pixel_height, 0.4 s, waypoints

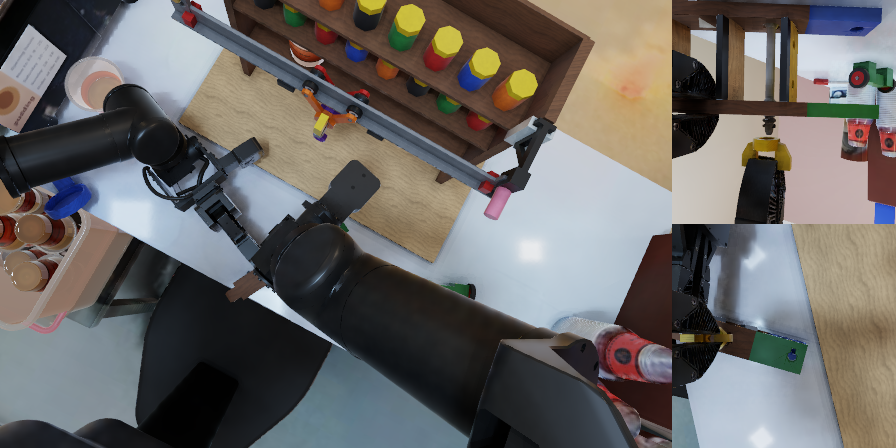R 2 697 15, 1 100 0, 75 -1 -67, 6. L -50 754 -14, 64 -1 -77, -1 -100 1, 12. Camera 840, 9 99 9, 100 -9 0

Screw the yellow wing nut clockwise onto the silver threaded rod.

R300251141502501500494 L267270086501500501488
